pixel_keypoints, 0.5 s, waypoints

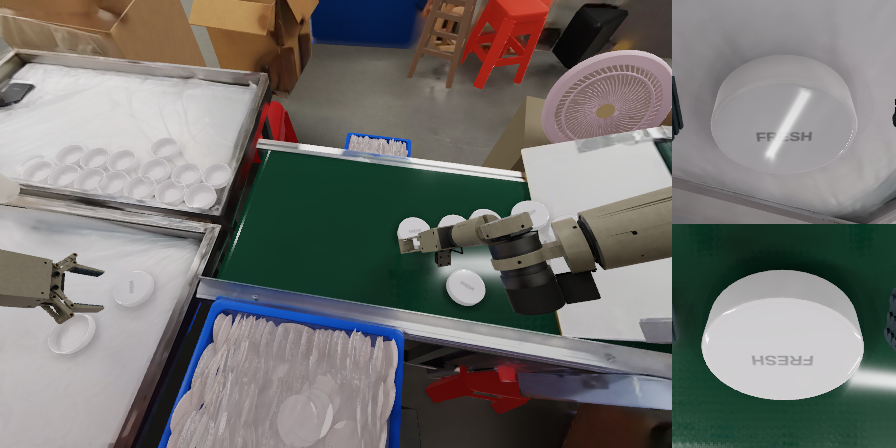R 200 46 683, -6 14 99, -98 15 -9, 75. L -506 144 626, 34 34 87, -36 -81 46, 74. Base. Head 0 60. Camera 637, 0 -50 -87

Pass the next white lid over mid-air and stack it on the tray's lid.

R602523533601524527563534527 L197586500267569502266633497 B500500500 E500500
